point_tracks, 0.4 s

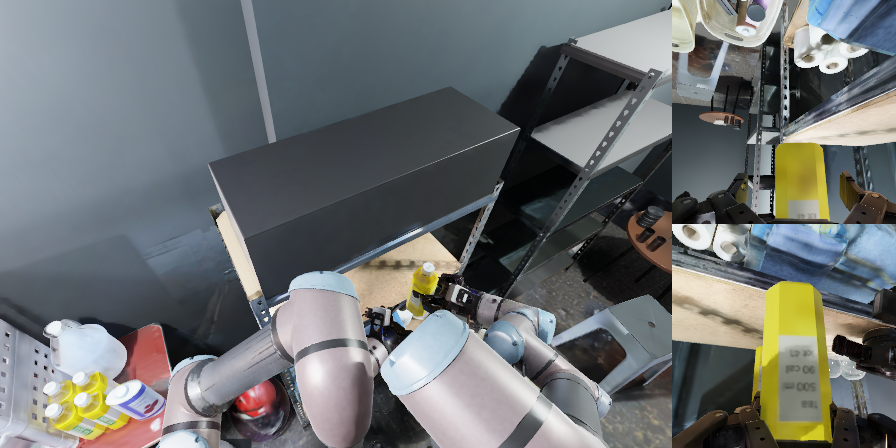R 241 176 951, -71 -18 68, -64 58 -50, 56. L 216 265 973, 65 -32 69, -73 -50 46, 87. Camera 989, -2 -66 -75
0: (462.3, 300.8, 0.869)
1: (428.1, 277.5, 0.970)
2: (414.4, 295.6, 0.932)
10: (388.1, 339.0, 0.891)
11: (395.7, 304.6, 0.998)
12: (426.7, 327.7, 0.949)

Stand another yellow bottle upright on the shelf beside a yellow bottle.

0: (453.1, 292.7, 0.889)
1: (418.3, 273.6, 0.982)
2: (411.3, 281.3, 0.965)
10: (382.5, 345.6, 0.879)
11: (390.7, 310.0, 0.986)
12: (421.9, 333.8, 0.937)
